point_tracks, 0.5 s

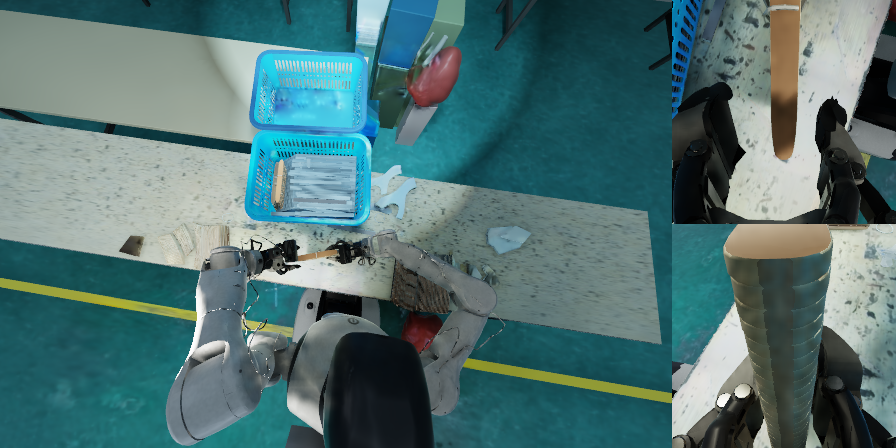R -35 122 856, -96 19 19, -16 -97 17, 22. L -147 122 779, 67 2 74, 17 97 -18, 54. Camera 1013, 0 -18 -98
0: (356.4, 249.3, 0.833)
1: (328.0, 259.5, 0.853)
2: (326.5, 249.2, 0.860)
10: (266.1, 260.9, 0.690)
11: (297.4, 267.3, 0.773)
12: (294.6, 247.2, 0.786)

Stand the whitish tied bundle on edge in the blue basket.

0: (356.4, 249.3, 0.833)
1: (327.6, 256.9, 0.854)
2: (326.9, 251.9, 0.858)
10: (269.7, 261.3, 0.690)
11: (300.5, 267.8, 0.773)
12: (297.7, 247.7, 0.786)
